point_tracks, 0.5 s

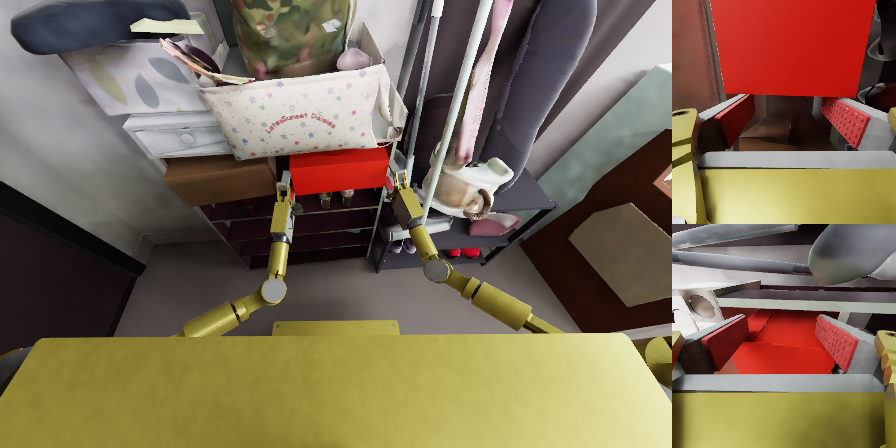R 172 -176 755, -28 -87 41, -1 43 90, 72. L -149 -141 740, 4 -91 42, 2 42 91, 73. Base. Camera 596, 0 -56 -83
0: (402.6, 200.7, 0.706)
1: (391.3, 161.3, 0.713)
2: (385.2, 179.2, 0.797)
10: (285.0, 213.4, 0.690)
11: (292.6, 188.6, 0.782)
12: (286.8, 171.5, 0.698)
base: (0.000, 0.000, 0.000)

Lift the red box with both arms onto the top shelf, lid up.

0: (403.1, 201.1, 0.706)
1: (391.6, 161.8, 0.714)
2: (385.4, 179.6, 0.796)
10: (284.8, 214.0, 0.691)
11: (292.7, 189.1, 0.784)
12: (286.7, 172.2, 0.700)
